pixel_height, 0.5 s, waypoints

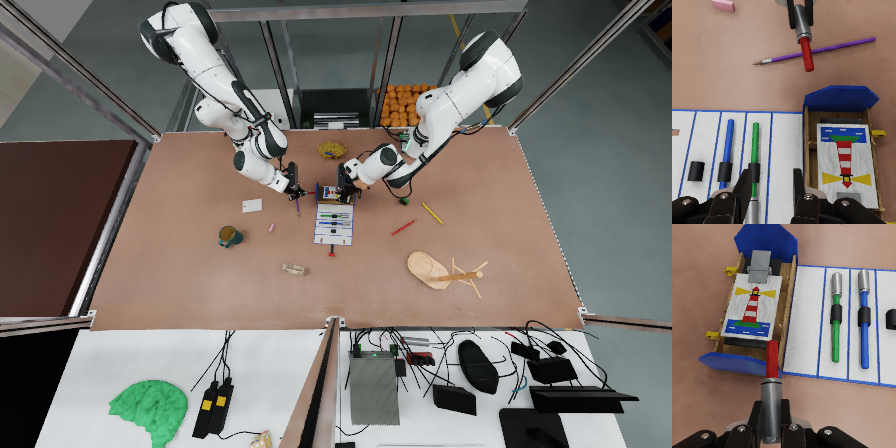R -193 888 485, 48 87 10, 9 7 -99, 17. L -5 865 450, -50 87 3, 5 0 100, 34. Camera 1039, -2 94 33, 100 2 0

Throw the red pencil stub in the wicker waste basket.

R315194161495508491483 L339197174500500500501
